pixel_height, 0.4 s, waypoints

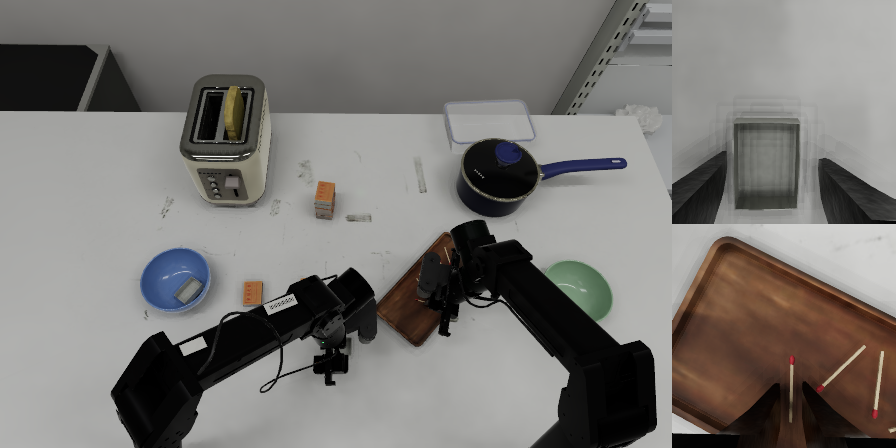R 191 884 334, -36 93 9, 27 1 96, 12. L 6 884 242, 18 98 -2, -3 -1 -100, 53. Camera 902, 0 87 50, 100 -1 0

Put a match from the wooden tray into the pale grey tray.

R430302013500500500488 L331346019499499454502
